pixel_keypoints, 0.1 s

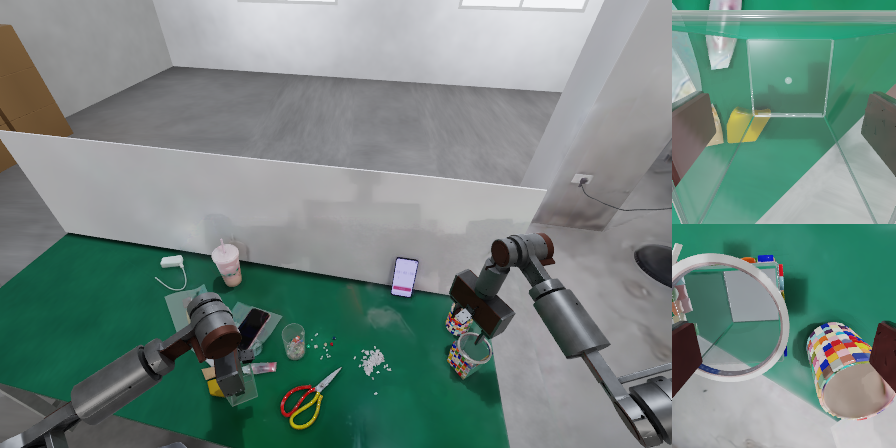R 363 286 887, 0 75 66, -44 -59 67, 83. L -249 382 804, 0 75 66, 38 61 -70, 73. Base. Camera 950, 0 -75 -66

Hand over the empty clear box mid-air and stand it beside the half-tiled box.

R643615500645678496616630503 L393691501406740519402712484 B500500500
